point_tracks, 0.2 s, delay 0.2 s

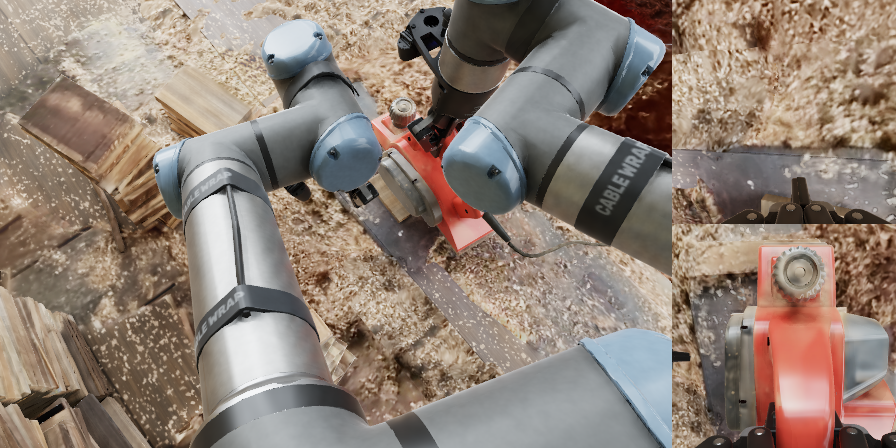R 156 -118 745, 1 38 93, 85 -48 19, 33. L 36 -38 816, 26 49 83, -52 -65 55, 0. Camera 811, 0 -37 -93
0: (461.7, 92.0, 0.634)
1: (428.9, 151.2, 0.740)
2: (458.7, 134.6, 0.750)
10: (339.1, 154.1, 0.717)
11: (355.2, 196.1, 0.821)
12: (362.2, 203.9, 0.810)

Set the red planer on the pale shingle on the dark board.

0: (449.6, 87.4, 0.639)
1: (427.2, 141.3, 0.748)
2: (438.3, 134.9, 0.752)
10: (339.2, 154.3, 0.717)
11: (355.3, 196.2, 0.821)
12: (362.2, 204.1, 0.810)
